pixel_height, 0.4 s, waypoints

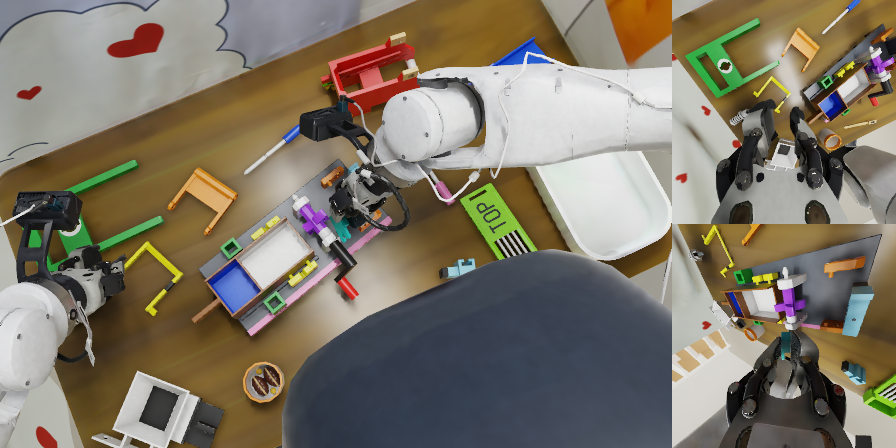R 6 883 209, -44 87 -23, 76 50 42, 12. L -299 829 127, 12 88 47, 99 -14 0, 19. Camera 1030, 0 98 21, 100 0 0

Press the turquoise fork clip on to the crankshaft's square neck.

R327211148512469509488 L110265201500500500499
